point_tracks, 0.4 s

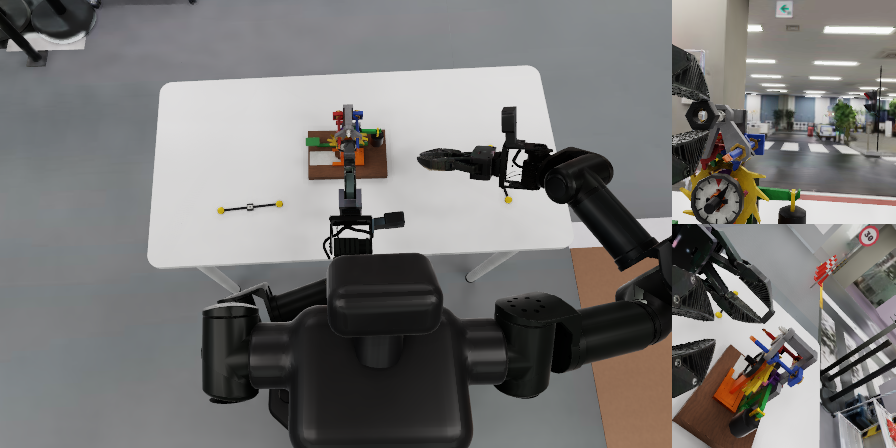R 208 -158 1106, -90 -14 42, 44 -47 77, 17. L 34 -185 1151, -1 -95 30, 5 30 95, 25. Camera 1250, -1 -30 -95
0: (473.8, 162.4, 1.055)
1: (420.4, 160.9, 1.092)
2: (424.9, 155.3, 1.120)
10: (350.3, 194.7, 1.115)
11: (349.8, 153.7, 1.173)
12: (349.4, 145.5, 1.130)

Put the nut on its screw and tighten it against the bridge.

10: (350.0, 188.4, 1.120)
11: (348.8, 145.8, 1.166)
12: (348.7, 142.1, 1.147)
